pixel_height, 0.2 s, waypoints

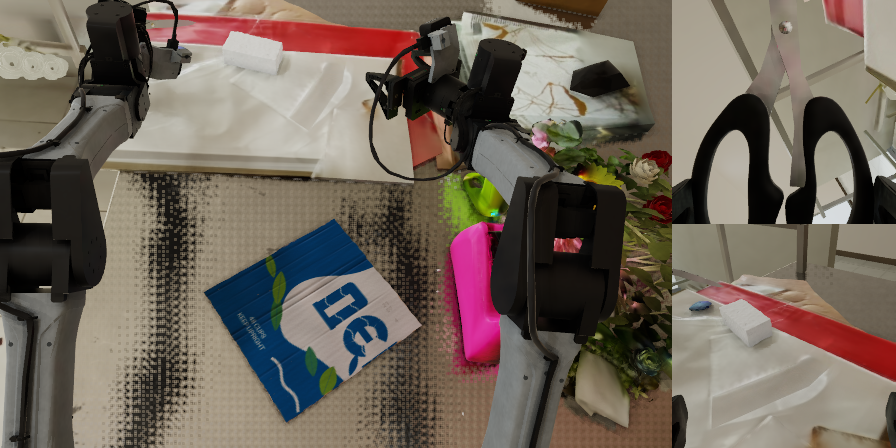R 146 534 637, -62 21 75, 77 1 64, 98. L -313 560 710, -35 21 91, -27 91 -32, 85. Camera 714, 8 84 53, 100 -9 0

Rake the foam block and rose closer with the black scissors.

R396068180500500500500 L135028172505480499458
